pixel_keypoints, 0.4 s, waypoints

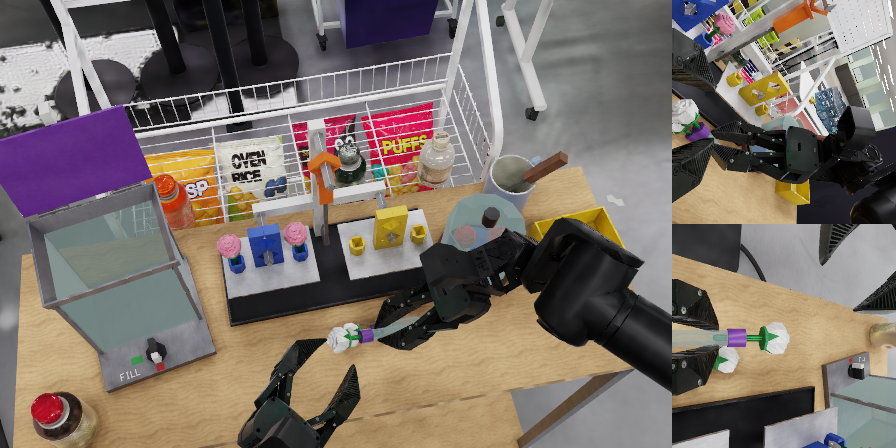R 70 161 989, -69 49 53, -25 -85 46, 15. L 3 174 877, 50 -56 66, 75 66 -1, 48. Camera 1088, 0 -48 -88

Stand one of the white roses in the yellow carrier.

R692593503619647494616628488 L514771546575701543536649542
